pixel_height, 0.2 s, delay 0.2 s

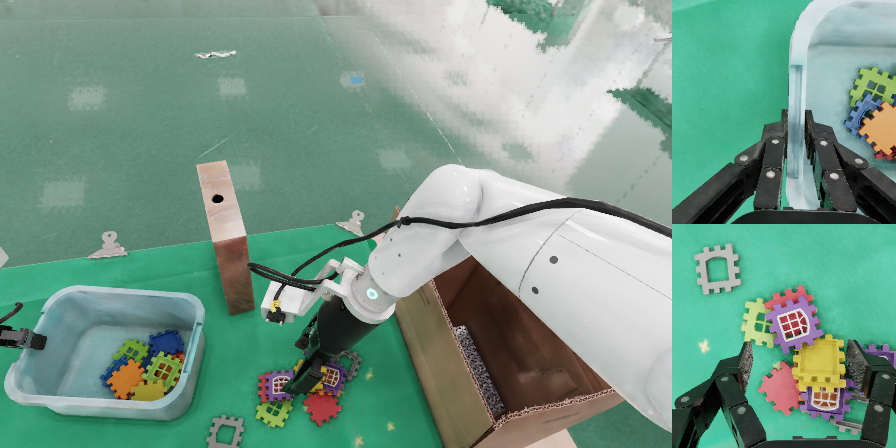R -4 661 239, -37 93 -6, 20 14 97, 75. L -408 637 255, 7 95 31, 100 -7 -3, 13. Camera 745, 8 77 64, 100 -10 0

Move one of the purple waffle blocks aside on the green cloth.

R290375062504490495495 L033342108500500500490
